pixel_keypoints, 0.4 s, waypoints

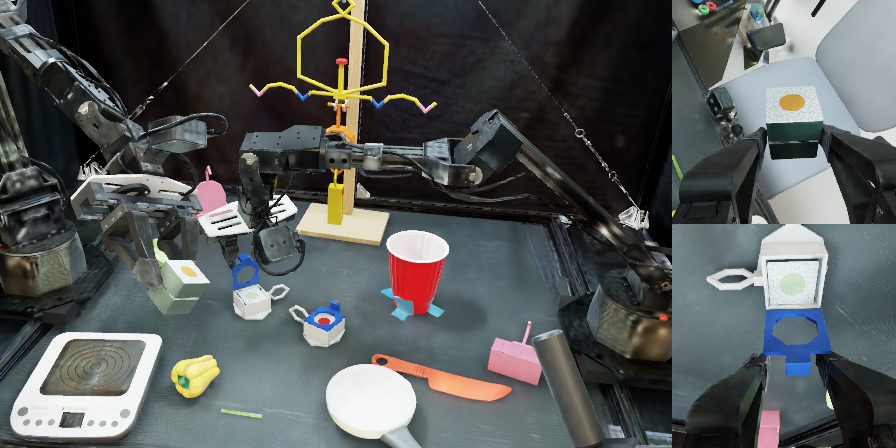R -152 58 1029, -16 74 65, -84 24 -48, 34. L -173 58 661, 48 80 -36, -53 -6 -85, 36. Camera 618, 4 -88 -47

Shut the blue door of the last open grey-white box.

R419481475426559477399571478 L295449500330583524344581477
